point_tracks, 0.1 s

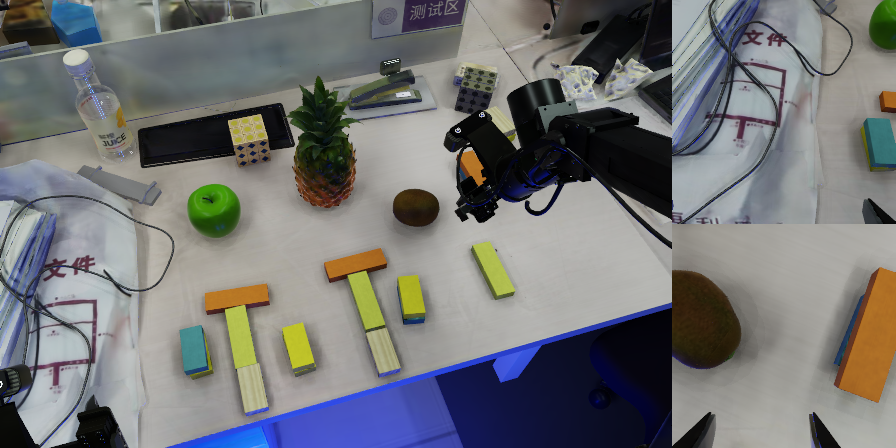R 202 -39 819, -30 21 93, 79 -50 36, 46. L -286 190 547, -22 -31 92, 96 -22 16, 87. Camera 720, 0 -58 -82
0: (524.6, 173.6, 0.707)
1: (458.3, 208.5, 0.807)
2: (489.7, 186.7, 0.830)
10: (2.7, 516.8, 0.436)
11: (99.3, 404.4, 0.555)
12: (-15.5, 434.6, 0.538)

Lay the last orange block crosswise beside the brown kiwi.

0: (540.5, 163.9, 0.713)
1: (476.9, 189.1, 0.822)
2: (516.0, 176.9, 0.837)
10: (2.9, 516.9, 0.436)
11: (99.7, 404.4, 0.556)
12: (-15.8, 434.6, 0.538)
